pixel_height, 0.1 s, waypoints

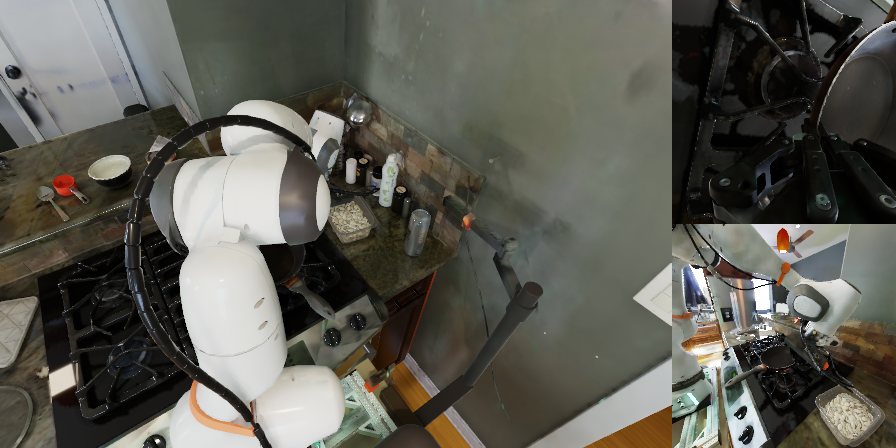R -117 757 667, -31 89 -34, -56 -46 -69, 3. Camera 886, 0 73 69, 100 0 0

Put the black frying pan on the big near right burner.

R306231129496495498497
